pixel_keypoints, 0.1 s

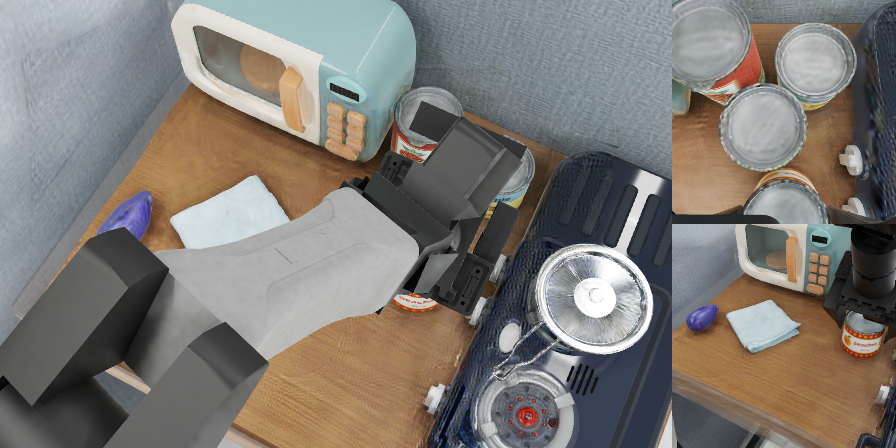R 77 45 783, 22 -4 97, 89 43 -19, 74. Camera 769, 0 -41 -91

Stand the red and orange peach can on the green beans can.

R564590500539538500628603499
